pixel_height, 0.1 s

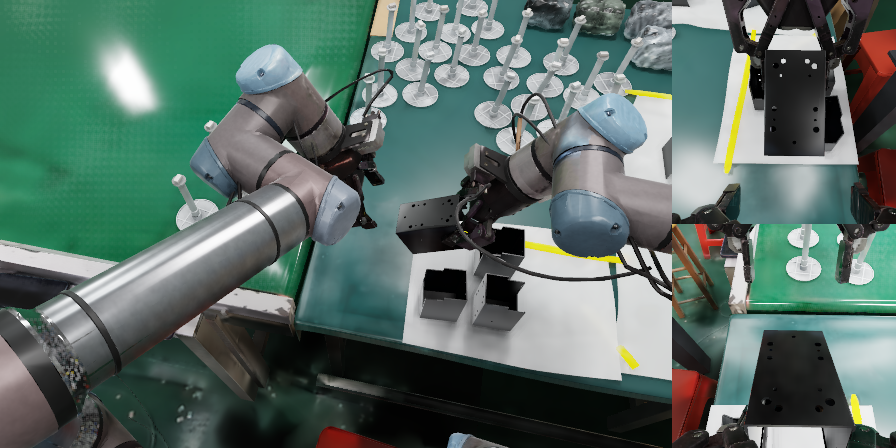R 169 683 420, -48 87 9, 20 0 98, 63. L 42 662 447, 48 87 -10, -20 0 -98, 87. Camera 880, -3 85 53, 100 4 0

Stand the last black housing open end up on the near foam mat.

R462221212495500474461 L366200232505500526501
